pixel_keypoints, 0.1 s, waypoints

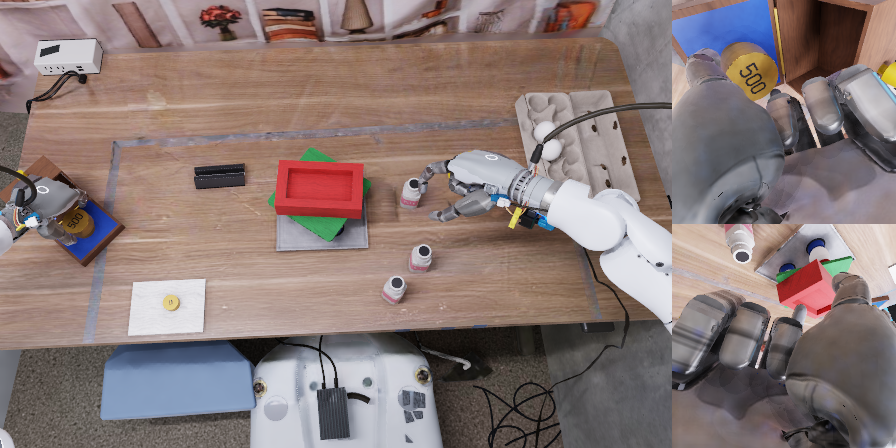R 167 -38 901, -48 45 76, 27 89 -36, 39, tips -53 -139 232, -49 -187 233, -19 -137 131, 1 -142 128, 18 -151 119. L -542 -3 1048, -34 35 87, 1 -93 37, 66, tips -87 126 222, -87 206 222, -42 139 132, -21 145 131, -2 149 119. Camera 1036, 0 -37 -93

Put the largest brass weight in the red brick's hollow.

R640414501589443501601491499t500500500i500500500m500500500 L232466506243480500237519511t503508500i503493501m500500500
